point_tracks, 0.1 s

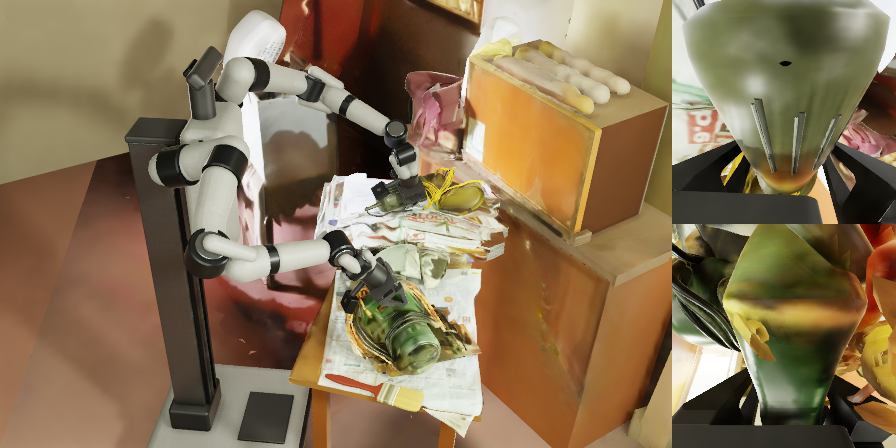R 151 171 1718, 62 52 59, -30 -55 78, 48. L 215 -90 2145, 9 41 91, -38 -83 41, 73. Camera 1276, 0 -83 -56
0: (369.4, 271.6, 1.647)
1: (404.5, 304.6, 1.691)
2: (394.1, 286.8, 1.744)
10: (408.3, 174.6, 2.036)
11: (401.7, 181.1, 2.164)
12: (414.8, 206.6, 2.125)

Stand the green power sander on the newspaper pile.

0: (369.3, 270.5, 1.646)
1: (405.1, 303.1, 1.689)
2: (394.6, 285.5, 1.743)
10: (408.3, 174.6, 2.036)
11: (404.5, 186.6, 2.156)
12: (411.9, 201.0, 2.134)
